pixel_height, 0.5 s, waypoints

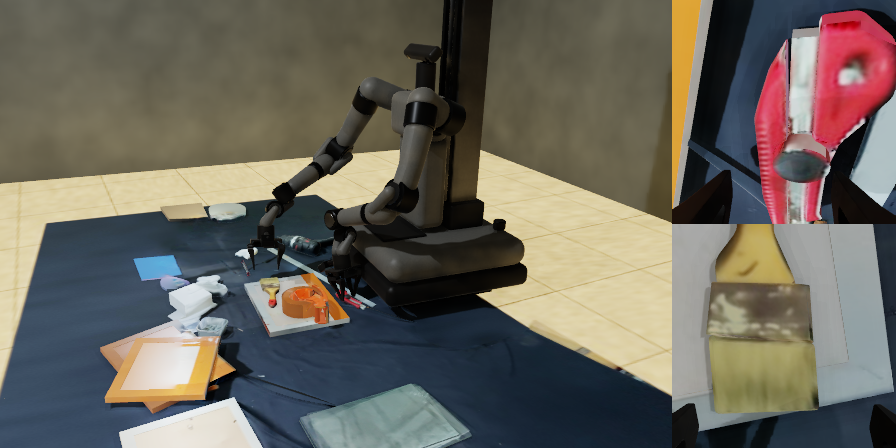R -230 802 1791, 0 95 -31, -98 -5 -17, 75. L 36 855 1686, 16 96 -22, 77 2 64, 44. Camera 880, 0 34 94, 100 0 0

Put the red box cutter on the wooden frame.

R255252091523489517501 L349297015502500499501
